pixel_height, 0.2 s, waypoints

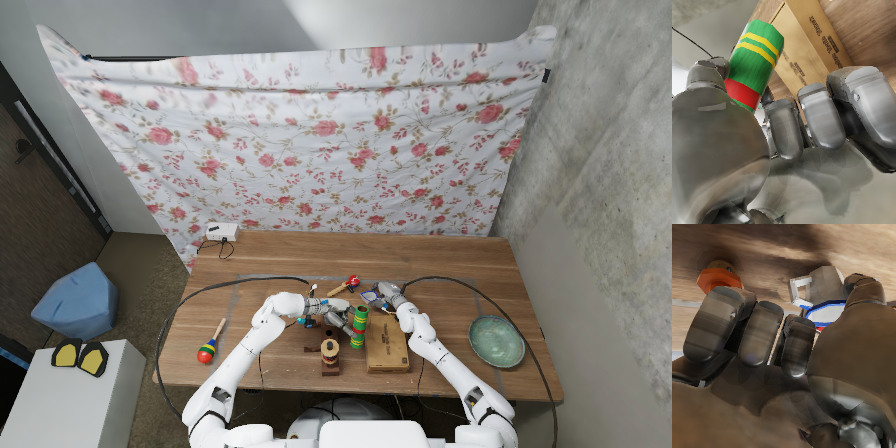R 154 1291 742, -39 92 11, -31 -1 -95, 42, tips -61 -137 235, -59 -191 236, -29 -144 135, -8 -146 131, 11 -151 124. L 75 1119 519, 51 56 -66, 37 55 75, 34, tips -68 146 223, -72 195 225, -32 151 125, -12 153 123, 9 160 116. Camera 1332, 0 75 67, 100 0 0

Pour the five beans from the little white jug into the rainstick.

R372301031500500500493t500500500i500501500 L357333212500500500466t500499500i500500500
